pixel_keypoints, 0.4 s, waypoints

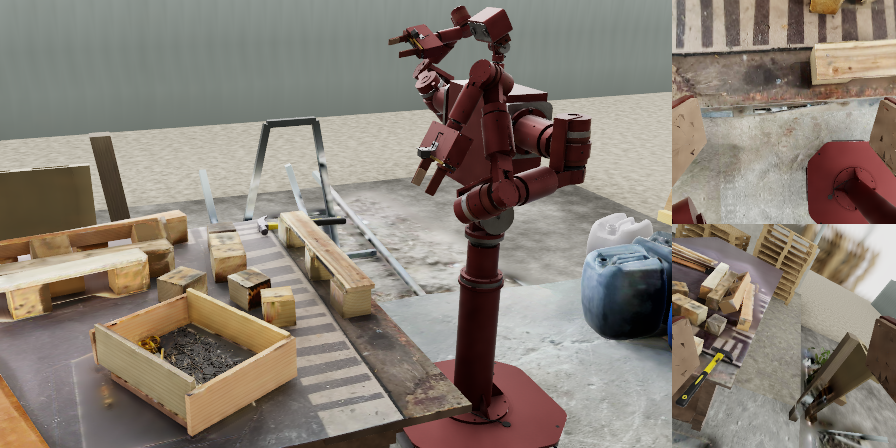R 212 -611 2447, -92 28 -26, -38 -68 62, 74. L 205 -92 1638, -44 88 18, -28 -32 91, 74. Base. Camera 830, 0 -94 -34

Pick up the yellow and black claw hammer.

R591227500567249500555227500 L612372500580433500596449500 B519498500
